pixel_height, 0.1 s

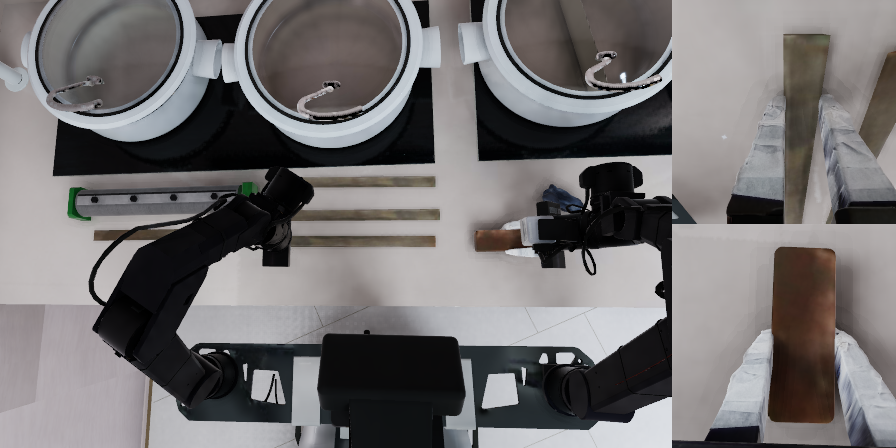R 220 823 96, -71 71 0, -1 -1 100, 38. L -190 839 101, 1 100 1, 1 -1 100, 21. Camera 851, -11 98 15, 99 11 0

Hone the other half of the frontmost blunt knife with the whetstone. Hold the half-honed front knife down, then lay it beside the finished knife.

R513240016498502500462 L287241012500500500479
